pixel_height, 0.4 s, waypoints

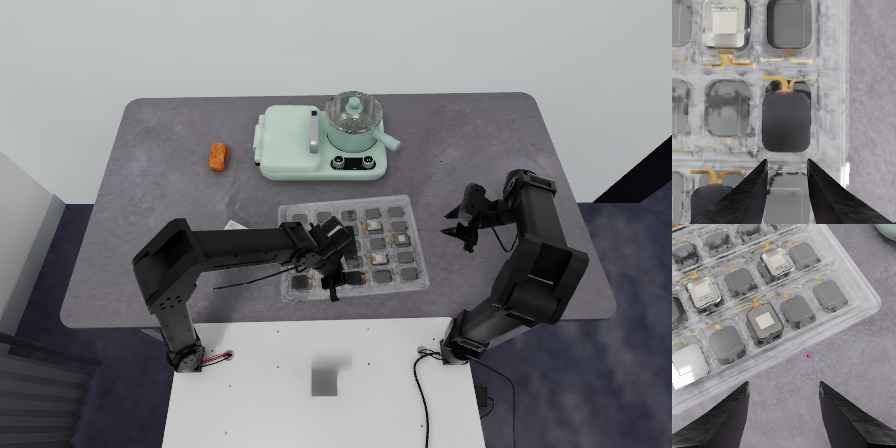R 287 790 433, -57 79 22, 36 0 93, 43. L 27 868 331, 41 91 6, 13 0 -99, 24. Camera 916, 1 88 48, 100 -2 0

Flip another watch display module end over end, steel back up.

R448224126500500500501 L348273039500503500518
